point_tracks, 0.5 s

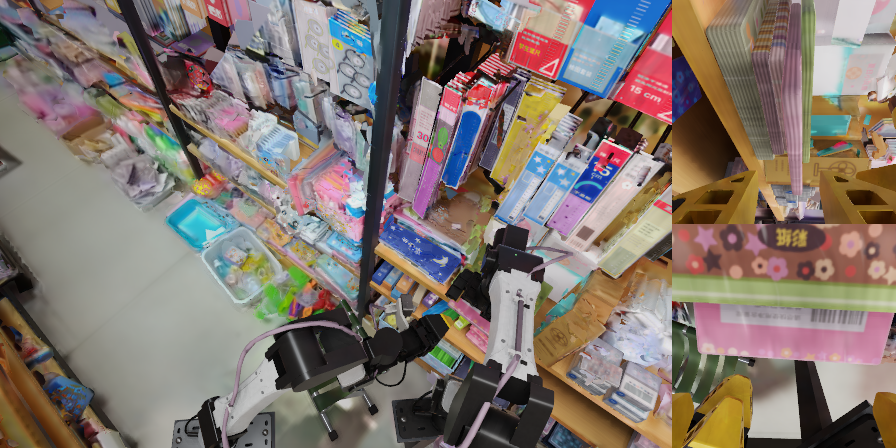R 303 183 865, 9 48 87, 78 51 -36, 94. L 244 225 922, 89 -34 29, 6 -56 -83, 31. Camera 956, -3 -55 -84
0: (494.7, 292.3, 0.760)
1: (456.8, 295.5, 0.886)
2: (506.2, 327.7, 0.844)
10: (399.6, 347.8, 0.887)
11: (448.6, 320.8, 0.901)
12: (442.2, 328.9, 0.943)

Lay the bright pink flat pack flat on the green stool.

0: (494.8, 292.4, 0.760)
1: (456.8, 295.6, 0.886)
2: (506.2, 327.7, 0.845)
10: (408.1, 349.2, 0.891)
11: (456.6, 320.8, 0.900)
12: (451.2, 328.8, 0.942)
